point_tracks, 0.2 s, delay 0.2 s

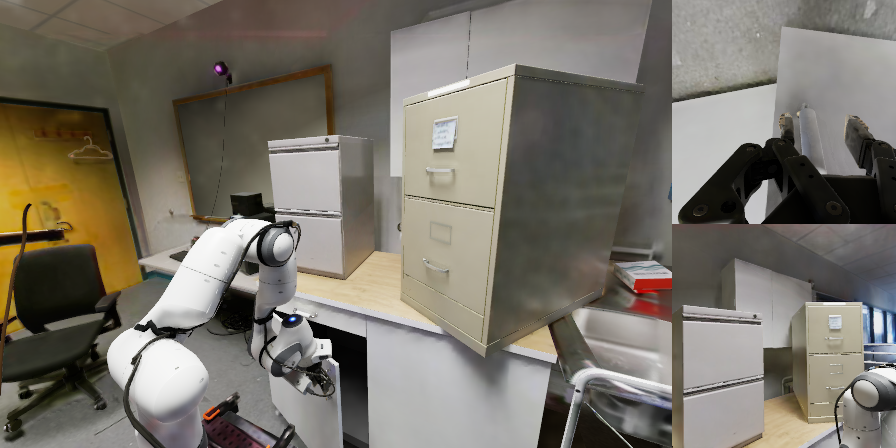R -56 614 1003, 23 88 42, -73 -13 67, 45. Camera 588, -5 -97 -24
0: (312.4, 366.9, 0.953)
1: (327.2, 392.6, 0.981)
2: (315.2, 383.2, 1.025)

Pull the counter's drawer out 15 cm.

0: (312.3, 366.6, 0.950)
1: (326.9, 392.8, 0.978)
2: (315.2, 383.1, 1.022)
